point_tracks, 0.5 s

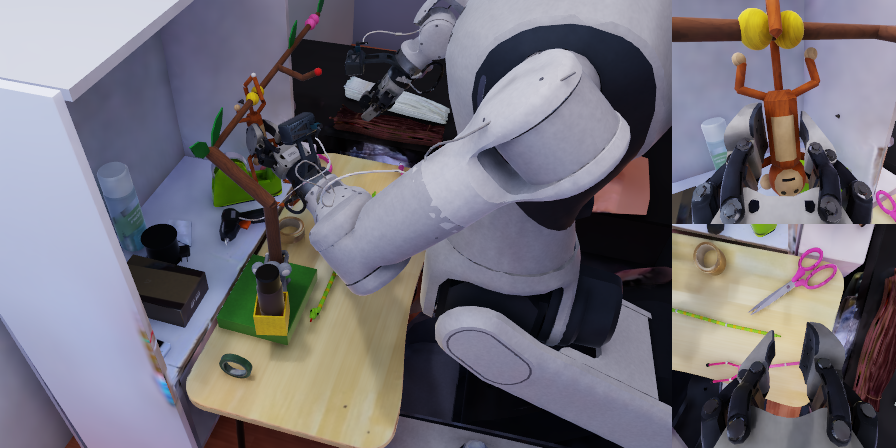R 70 -249 1370, -57 56 60, 12 -66 74, 25. L -150 -184 1158, -69 -70 20, 66 -49 57, 33. Camera 957, 0 -73 -69
0: (400.4, 76.5, 1.299)
1: (365.9, 119.4, 1.353)
2: (367.6, 108.9, 1.387)
10: (299.9, 170.6, 1.135)
11: (267.6, 122.4, 1.173)
12: (247.5, 133.2, 1.143)

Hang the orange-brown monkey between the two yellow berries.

0: (400.5, 76.5, 1.299)
1: (366.0, 119.4, 1.353)
2: (367.6, 109.0, 1.387)
10: (295.0, 177.5, 1.156)
11: (257.5, 131.1, 1.177)
12: (250.1, 135.2, 1.166)
